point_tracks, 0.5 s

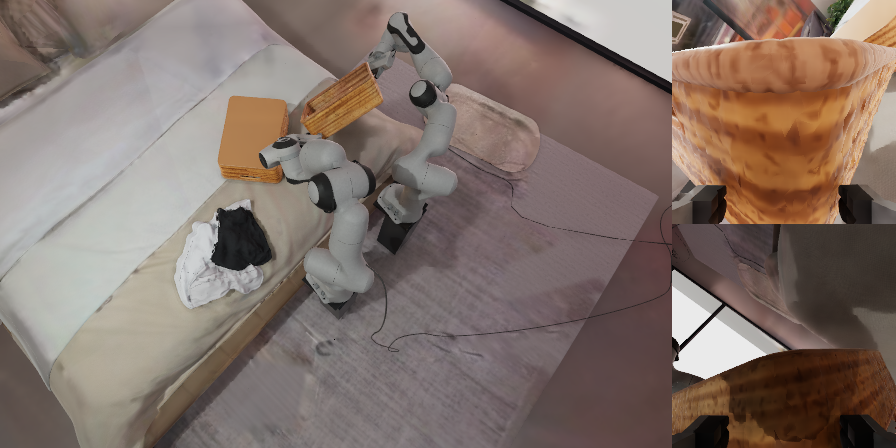R -99 -392 1544, 68 -50 54, -70 -21 68, 62. L 171 -688 1648, -42 90 -9, -48 -14 86, 63. Camera 2010, 0 -35 -94
0: (293.3, 145.5, 1.479)
1: (319.7, 135.5, 1.516)
2: (307.6, 134.8, 1.572)
10: (382.7, 55.9, 1.659)
11: (367.3, 79.7, 1.684)
12: (377.4, 75.9, 1.612)

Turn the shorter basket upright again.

0: (300.9, 143.2, 1.502)
1: (326.0, 139.6, 1.563)
2: (313.3, 132.8, 1.596)
10: (375.6, 63.6, 1.681)
11: (359.5, 86.3, 1.711)
12: (372.4, 87.7, 1.660)
